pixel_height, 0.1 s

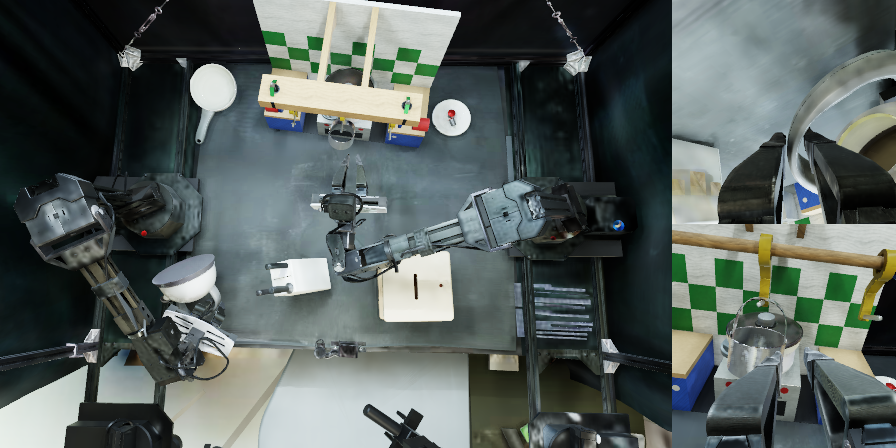R 27 816 280, 7 -4 100, 99 -15 -8, 15. L -275 943 -12, 5 87 49, -89 -19 43, 11. Camera 1029, -1 98 18, 100 1 0

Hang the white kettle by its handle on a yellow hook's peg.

R352161211499500499501 L216306090497502500489
